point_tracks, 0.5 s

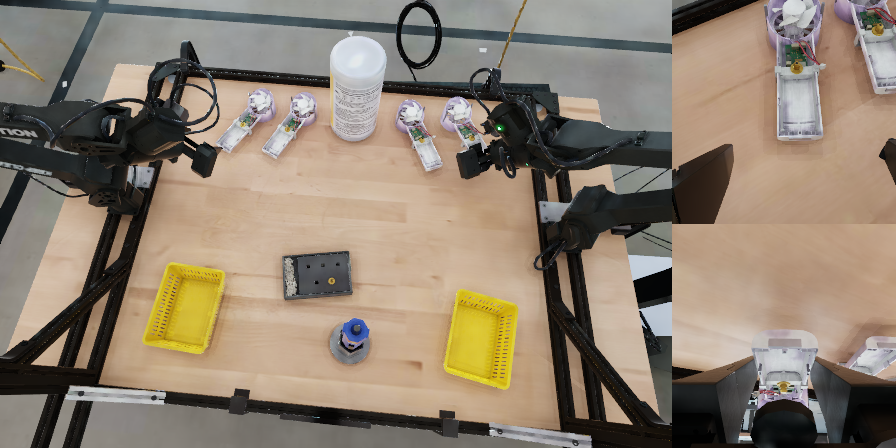R 314 -156 861, -21 -18 96, -93 34 -14, 40. L -276 -172 811, 39 -27 88, 83 53 -20, 79. Camera 790, 1 -37 -93
0: (515.6, 153.3, 0.746)
1: (492.1, 148.3, 0.865)
2: (467.8, 157.2, 0.857)
10: (155.8, 145.9, 0.706)
11: (220.3, 152.1, 0.801)
12: (183.8, 128.7, 0.821)

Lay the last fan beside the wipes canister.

0: (509.9, 160.0, 0.770)
1: (485.9, 155.0, 0.889)
2: (465.8, 162.5, 0.881)
10: (155.9, 145.9, 0.705)
11: (220.5, 152.3, 0.801)
12: (183.7, 128.7, 0.821)
